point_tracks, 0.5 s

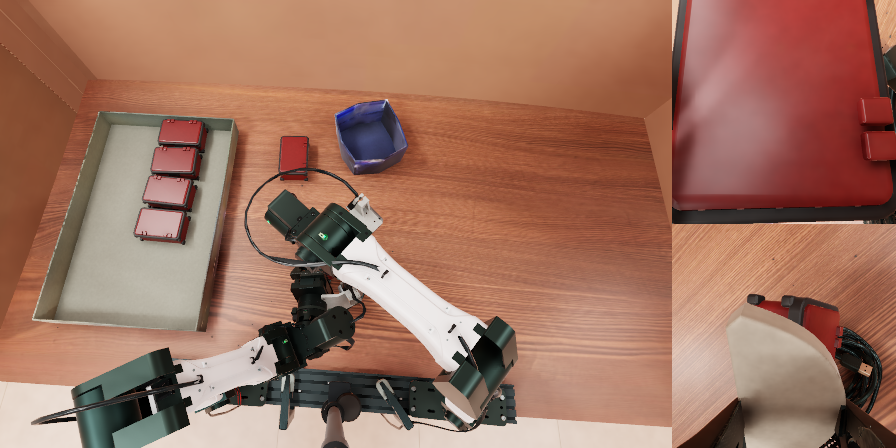R 7 41 734, 14 3 99, 68 72 -12, 45. L -40 86 800, 5 -75 66, 22 65 73, 72. Camera 893, 1 -33 -94
0: (329.9, 247.3, 0.615)
1: (328.1, 233.1, 0.737)
2: (351.0, 257.4, 0.730)
10: (311.4, 316.3, 0.721)
11: (322.2, 276.6, 0.834)
12: (311.2, 251.6, 0.767)

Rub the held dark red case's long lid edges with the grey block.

0: (345.7, 240.4, 0.588)
1: (346.9, 237.3, 0.708)
2: (353.9, 245.4, 0.706)
10: (309.8, 311.2, 0.708)
11: (323.1, 272.8, 0.814)
12: (315.5, 256.3, 0.784)
